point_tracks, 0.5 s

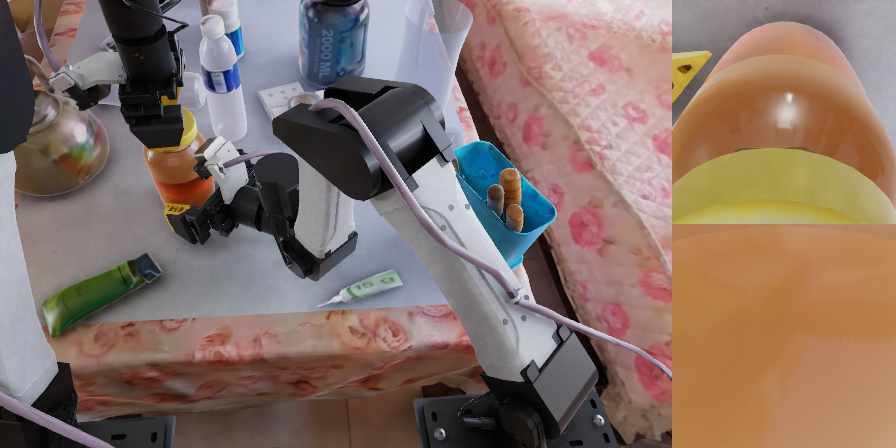R -215 -57 717, -89 -31 35, 46 -71 53, 93. L -222 -133 621, -6 58 81, -19 -81 56, 69. Camera 608, 6 -57 -82
0: (259.6, 210.3, 0.675)
1: (169.8, 212.8, 0.687)
2: (216.0, 162.6, 0.747)
10: (142.1, 41.3, 0.524)
11: (167.6, 100.7, 0.646)
12: (166.6, 147.1, 0.596)

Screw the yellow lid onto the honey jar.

0: (260.1, 211.0, 0.676)
1: (175.9, 207.8, 0.694)
2: (212.0, 168.6, 0.741)
10: (142.1, 41.1, 0.524)
11: (167.5, 103.1, 0.643)
12: (166.6, 144.2, 0.599)
